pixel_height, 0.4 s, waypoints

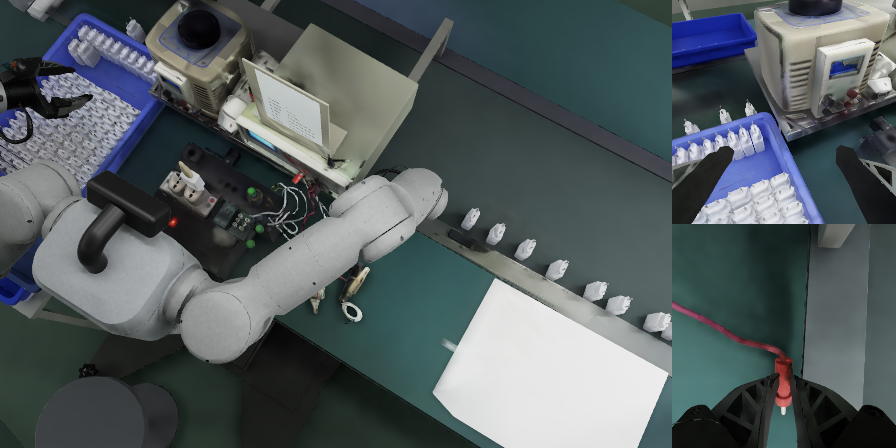R 130 1345 386, -17 98 9, 48 0 88, 12. L -557 1081 612, 64 60 48, 59 1 -81, 82. Camera 1364, 0 96 26, 100 0 0

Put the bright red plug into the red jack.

R390219053504486498488
